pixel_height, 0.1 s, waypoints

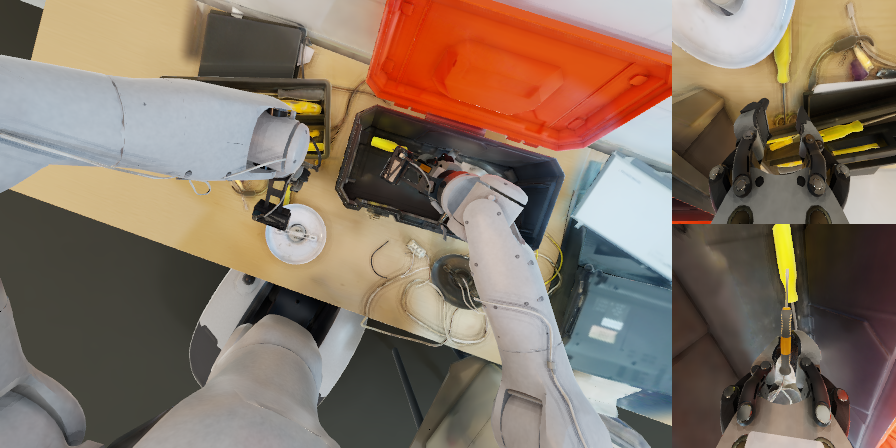R 186 704 59, -16 92 36, 45 -25 86, 12. L -116 691 42, -6 99 -15, -94 0 33, 33. Camera 770, -1 100 -10, 100 1 0

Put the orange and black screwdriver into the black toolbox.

R419167038500499500488 L287175079500499499501
